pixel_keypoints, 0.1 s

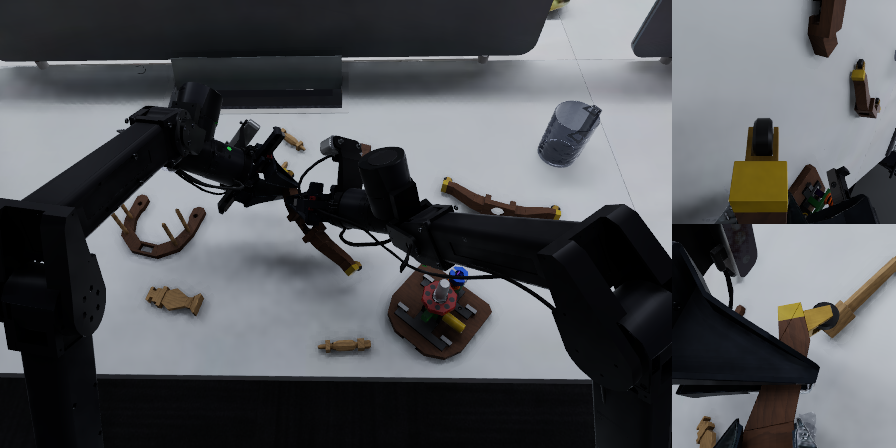R -58 -34 743, -79 -13 60, 60 3 80, 25. L -76 -58 769, 74 24 62, 61 -62 -49, 18. Camera 707, -3 -54 -84

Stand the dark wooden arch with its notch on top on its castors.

R526480500459466514467468486 L388410499456440506450452494
